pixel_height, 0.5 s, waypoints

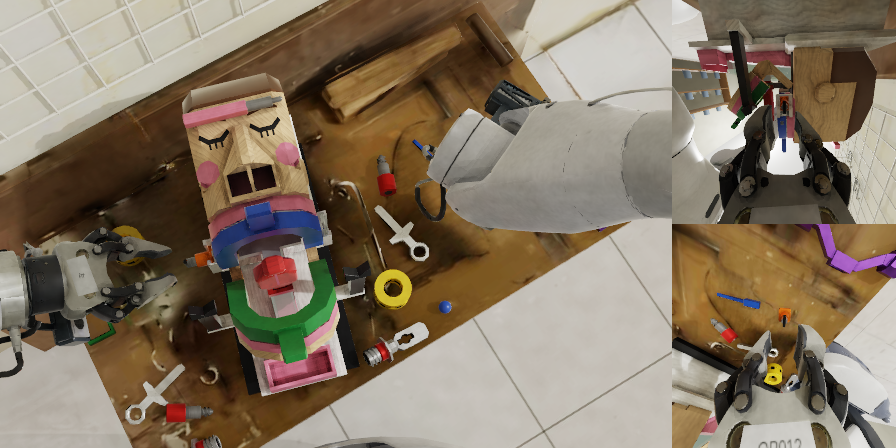R 172 1045 312, 11 98 18, 84 1 -55, 32. L -180 925 200, 88 42 23, -25 -1 97, 27. Camera 1114, 0 97 26, 100 0 0

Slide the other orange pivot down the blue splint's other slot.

R476204022499507500501 L166267190500500500501
